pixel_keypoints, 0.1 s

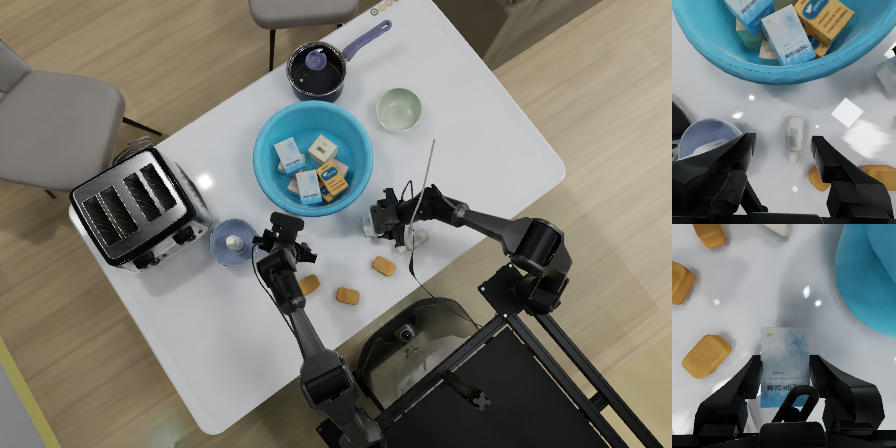R 121 -2 1231, -41 22 89, -19 -97 16, 51. L -122 45 1151, 1 -20 98, 94 33 6, 63. Camera 1258, 0 -16 -99

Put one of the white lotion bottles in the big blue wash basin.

R568477479545511481541476480 L449548525471542520444528526
